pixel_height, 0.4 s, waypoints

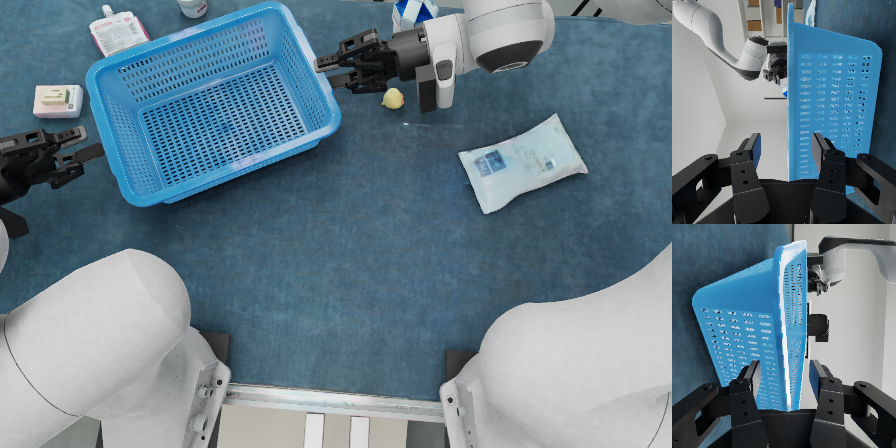R -9 696 465, -97 20 -12, -20 -98 -1, 44. L -375 696 341, 91 -1 42, 1 100 0, 47. Camera 804, 0 95 30, 100 0 0

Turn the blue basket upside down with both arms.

R329075107502501498501 L100139104500500502500
